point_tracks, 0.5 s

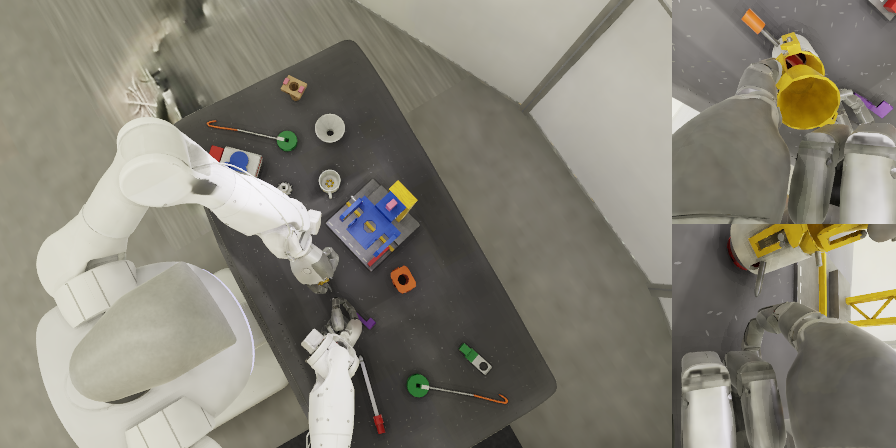R 6 198 1259, -33 -75 57, -37 -45 -81, 0, tips -41 -94 187, -39 -97 187, -23 -77 97, -4 -81 91, 15 -88 82. L -40 109 1179, 30 -1 95, 48 86 -15, 67, tips -52 61 200, -52 143 199, -21 75 100, -1 76 94, 18 83 84. Camera 1322, 0 -16 -99
0: (354.0, 337.0, 1.190)
1: (339.5, 298.7, 1.267)
2: (336.8, 296.2, 1.251)
3: (-0.041, -0.094, 0.187)
4: (-0.039, -0.097, 0.187)
5: (-0.023, -0.077, 0.097)
6: (-0.004, -0.081, 0.091)
7: (0.015, -0.088, 0.082)
10: (302.4, 272.3, 1.064)
11: (328.3, 282.5, 1.172)
12: (311.7, 252.3, 1.185)
13: (-0.052, 0.061, 0.200)
14: (-0.052, 0.143, 0.199)
15: (-0.021, 0.075, 0.100)
16: (-0.001, 0.076, 0.094)
17: (0.018, 0.083, 0.084)

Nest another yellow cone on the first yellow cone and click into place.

0: (354.0, 333.8, 1.194)
1: (339.1, 295.9, 1.271)
2: (336.4, 293.4, 1.254)
10: (302.6, 272.2, 1.067)
11: (324.4, 274.9, 1.178)
12: (316.0, 259.5, 1.184)
14: (-0.052, 0.142, 0.199)
